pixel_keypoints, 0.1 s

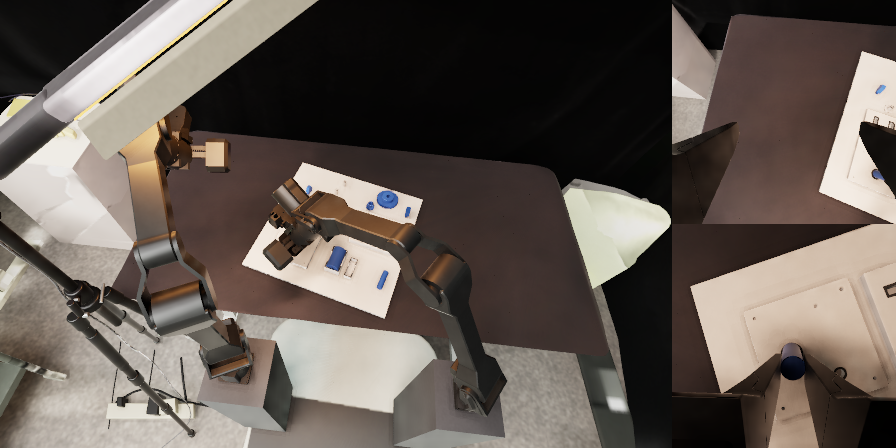R -108 46 912, -38 27 89, 65 -60 46, 13. L -296 -130 760, -3 -2 100, 100 1 3, 86. Camera 848, 3 -56 -83

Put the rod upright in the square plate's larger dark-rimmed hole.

R469509500454532506459525499 L334392500384407500333406500
